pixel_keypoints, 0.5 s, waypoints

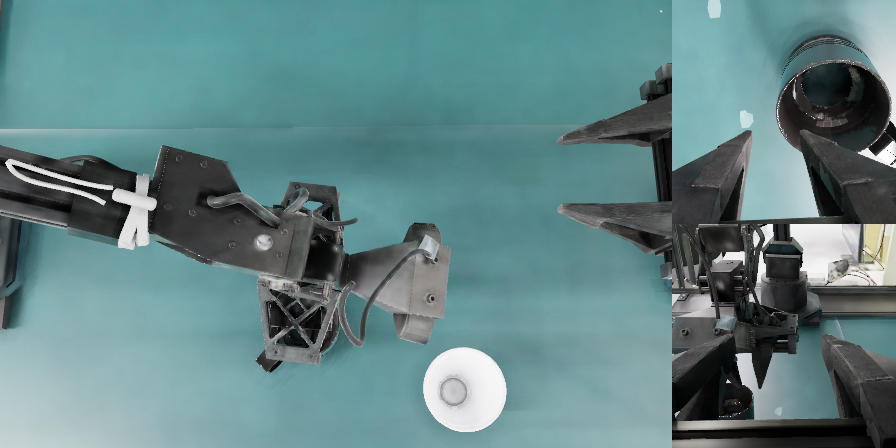R 176 -37 525, -100 0 1, 0 -97 24, 46. L -23 56 703, 6 18 98, -12 98 -18, 25. Camera 802, -1 -26 -97

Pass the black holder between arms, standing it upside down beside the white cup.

R884423500745485501737366499 L466580586474634572480564572
